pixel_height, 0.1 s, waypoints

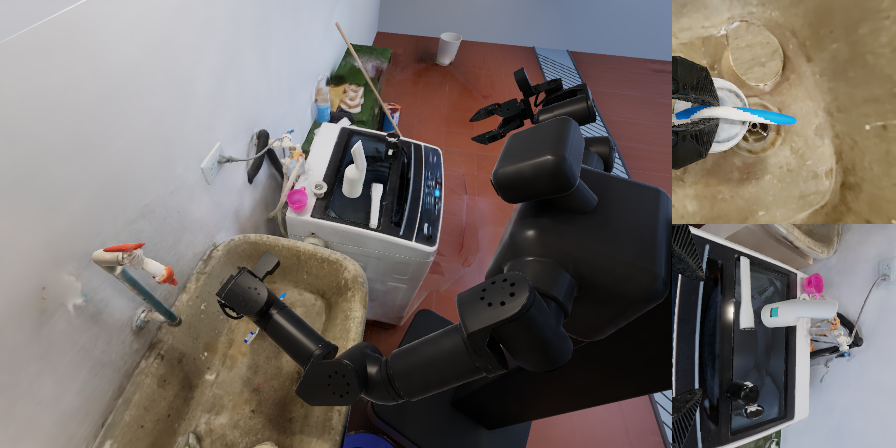R 426 644 871, -79 59 16, 19 -1 98, 95. L -217 946 379, 10 98 15, 84 0 -55, 12. Camera 1018, 0 79 61, 100 0 0

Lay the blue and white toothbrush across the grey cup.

L265312073500502500488
